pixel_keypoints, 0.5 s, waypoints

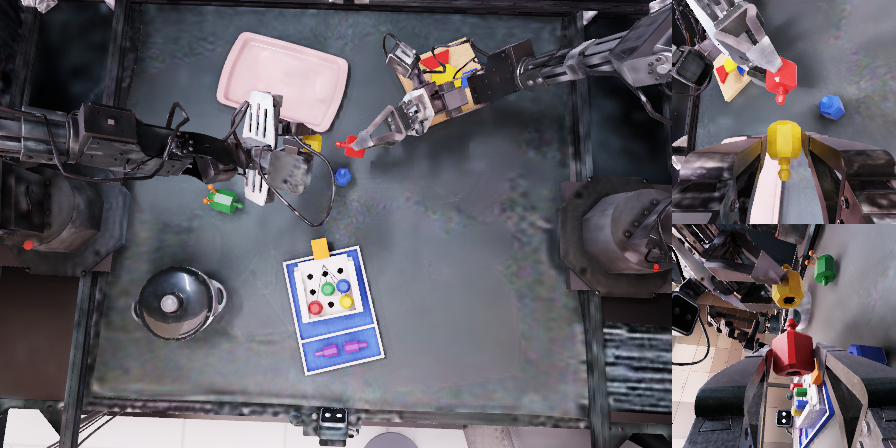R 34 -124 639, -92 38 -3, -4 -4 100, 31. L -41 -125 627, 68 -19 70, -14 91 38, 28. Camera 708, 0 -15 -99

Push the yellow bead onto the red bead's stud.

R589340497521381504518386487 L413385498476396494479361500
